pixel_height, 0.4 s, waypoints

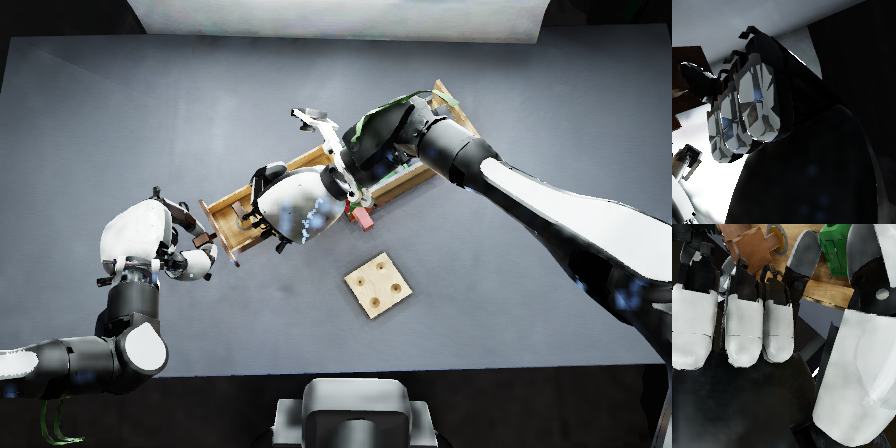R -86 765 283, -12 98 15, 77 -1 64, 22, tips 38 96 69, 40 49 74, 25 72 4, 39 72 -9, 55 69 -26. L -203 773 213, 76 49 42, -49 2 87, 15, tips 31 -89 67, 31 -50 67, 17 -69 6, 32 -69 -7, 46 -70 -20. Camera 867, -2 96 29, 100 2 0

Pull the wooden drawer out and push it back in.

R298189141500500500508t500500500i500501500 L205241094500500500485
